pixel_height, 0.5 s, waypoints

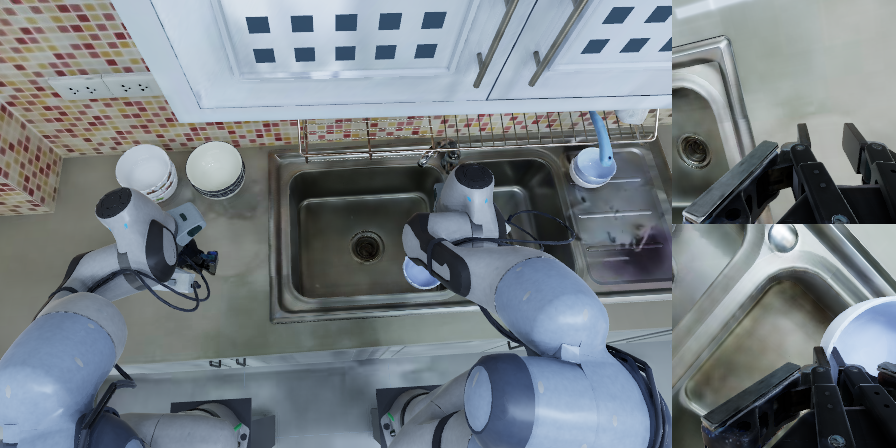R 252 1091 334, 1 99 -14, -69 -9 -72, 7. L -308 1057 286, 21 97 -9, -97 22 11, 32. Camera 1210, 0 93 35, 100 0 0

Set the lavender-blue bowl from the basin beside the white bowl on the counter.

R376254136490563507493 L277259166505484495499
